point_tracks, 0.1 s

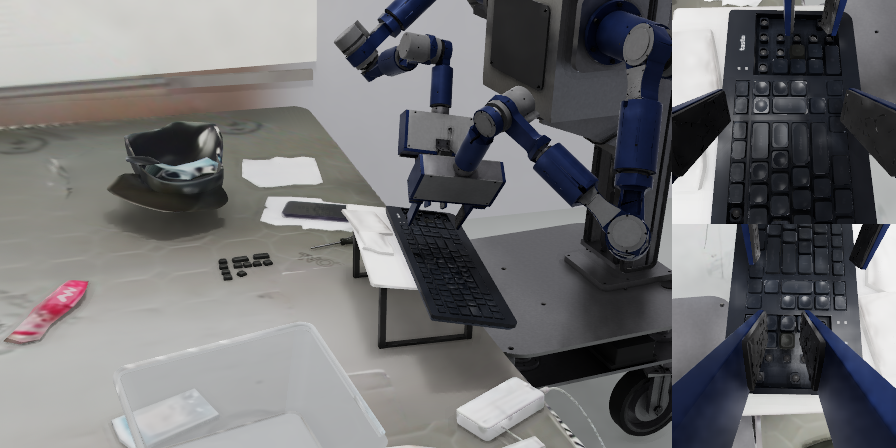R 196 -45 1873, -6 99 -15, -97 -10 -22, 25. L 187 -10 1803, -20 51 84, 98 8 18, 86. Camera 914, 0 -91 -41
0: (438.8, 141.6, 1.891)
1: (446.6, 202.2, 1.878)
2: (424.9, 199.9, 1.868)
10: (454.0, 183.9, 1.702)
11: (461.5, 220.8, 1.812)
12: (407.7, 216.2, 1.793)

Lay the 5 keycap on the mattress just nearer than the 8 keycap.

0: (438.0, 143.4, 1.892)
1: (446.0, 204.1, 1.879)
2: (424.0, 201.7, 1.869)
10: (451.9, 184.7, 1.701)
11: (461.0, 220.8, 1.811)
12: (406.8, 216.1, 1.795)
